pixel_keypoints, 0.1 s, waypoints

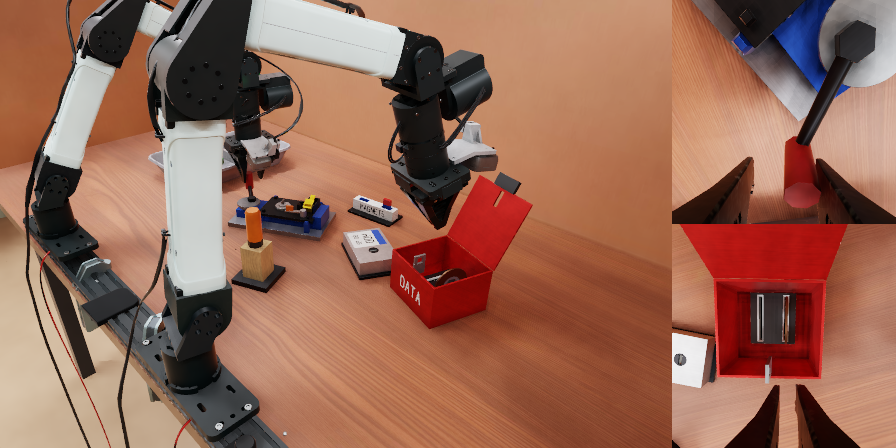R 148 -9 719, 27 77 58, 43 45 -79, 11. L -188 -110 1105, 0 87 49, -85 26 -46, 35. Camera 521, 0 -87 -50

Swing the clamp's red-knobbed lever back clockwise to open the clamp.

R587386499595485497606497502 L410320470404405473425398470
